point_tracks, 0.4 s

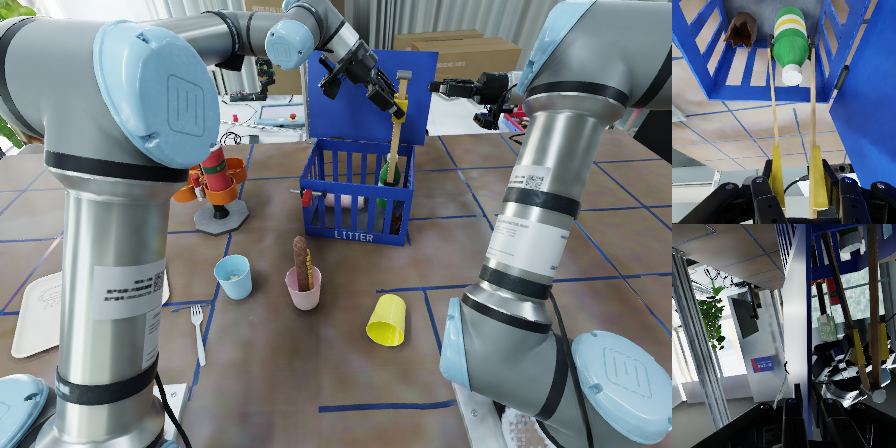R 237 -339 824, -100 -6 6, -9 52 -85, 13. L 147 -264 774, 72 58 39, 15 -67 72, 43. Camera 651, -2 -73 -68
0: (482.0, 88.5, 0.817)
1: (431.1, 85.5, 0.838)
2: (433.2, 87.8, 0.810)
10: (363.9, 70.7, 0.727)
11: (399.5, 104.4, 0.797)
12: (399.1, 116.1, 0.751)

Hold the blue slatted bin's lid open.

0: (482.0, 88.5, 0.817)
1: (431.2, 85.5, 0.838)
2: (433.2, 87.8, 0.810)
10: (361.8, 9.8, 0.647)
11: (401.5, 56.0, 0.702)
12: (401.4, 59.4, 0.686)
